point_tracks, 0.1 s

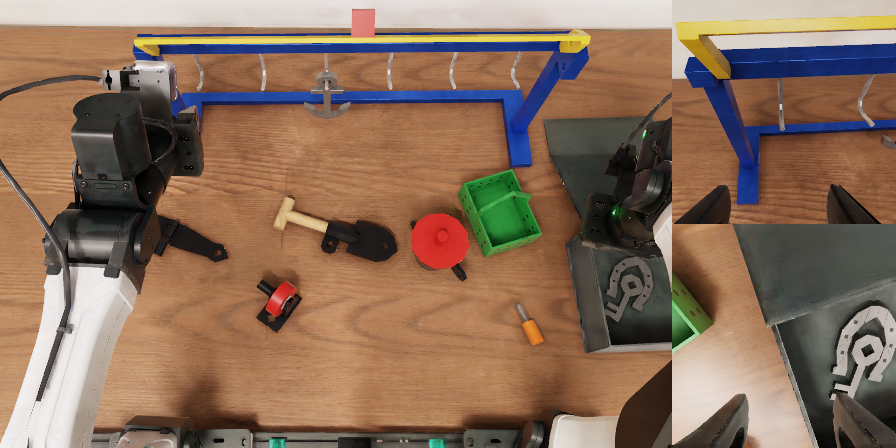R 386 17 802, 14 19 97, 96 22 -18, 42. L -201 -136 693, 3 -64 77, 100 3 -1, 45. Camera 898, 0 -34 -94
0: (638.2, 219.4, 0.686)
1: (583.7, 230.9, 0.808)
2: (629.3, 240.7, 0.797)
10: (144.7, 168.9, 0.601)
11: (199.6, 114.6, 0.692)
12: (146.8, 113.0, 0.693)

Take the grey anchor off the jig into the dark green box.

0: (581.1, 217.5, 0.678)
1: (547.3, 216.9, 0.802)
2: (593.8, 224.0, 0.784)
10: (144.7, 168.9, 0.601)
11: (199.8, 114.6, 0.692)
12: (146.6, 113.0, 0.693)
